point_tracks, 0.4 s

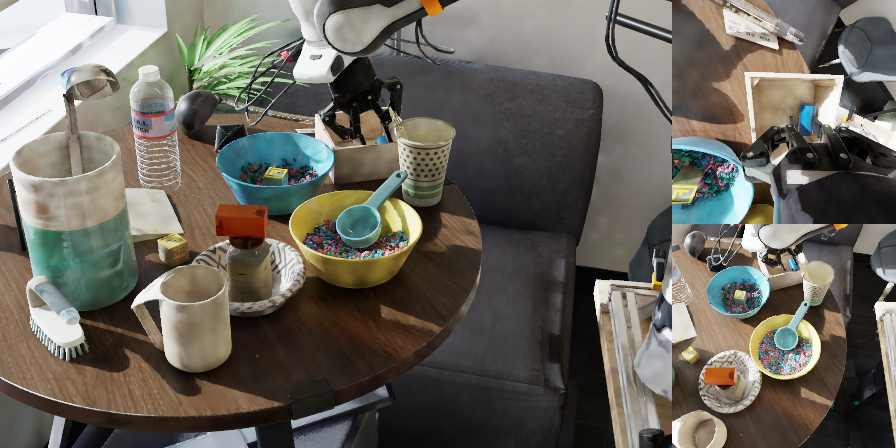R 65 -132 1513, 33 74 59, 91 -41 1, 36. Camera 730, 0 -85 -53
0: (352.6, 79.2, 1.443)
1: (360.3, 148.8, 1.513)
2: (392.4, 134.3, 1.513)

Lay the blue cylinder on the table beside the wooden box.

0: (364.3, 75.9, 1.439)
1: (361.7, 148.9, 1.504)
2: (401.3, 135.0, 1.508)
